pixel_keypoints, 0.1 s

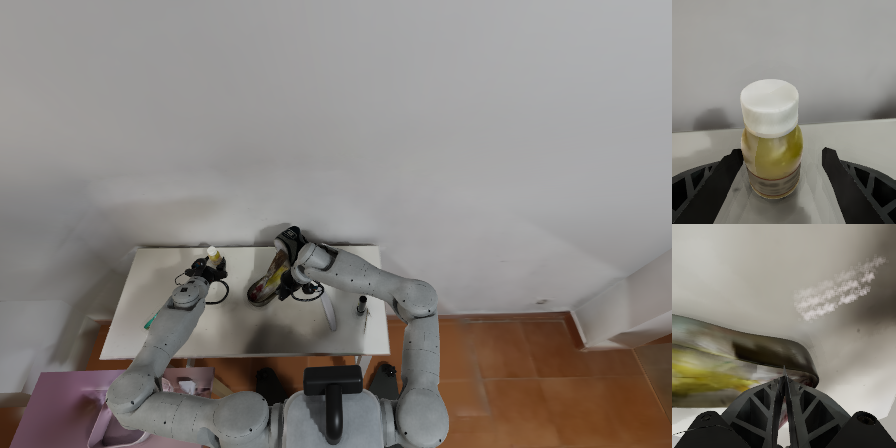R -206 240 1222, -58 50 65, -29 62 -73, 3. L -462 132 1334, 4 -46 89, 100 5 -1, 62. Camera 1212, 2 -57 -82

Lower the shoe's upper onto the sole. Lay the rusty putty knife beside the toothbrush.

R476565509455582501450590491 L365587474390560476365557477
